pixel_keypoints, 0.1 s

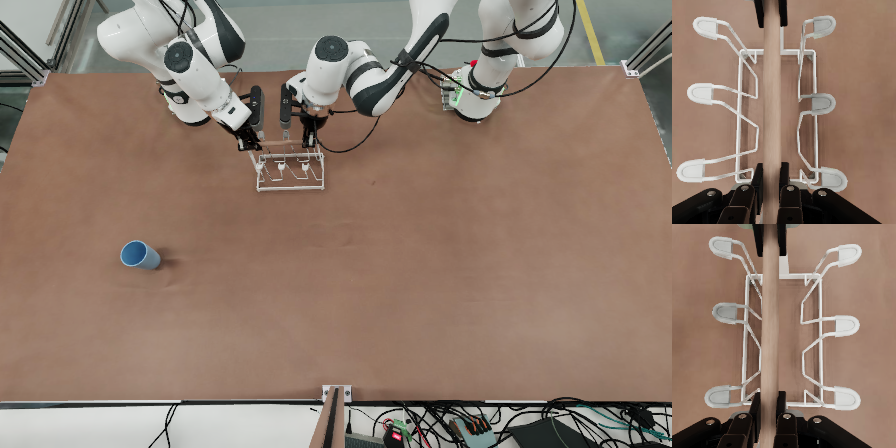R -241 -242 1026, 27 31 91, 4 94 -34, 16. L -91 -249 1022, -25 34 91, -2 -94 35, 16. Camera 1057, -2 -35 -94

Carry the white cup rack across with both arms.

R401352511422382507422390512 L477347512470379508470388513
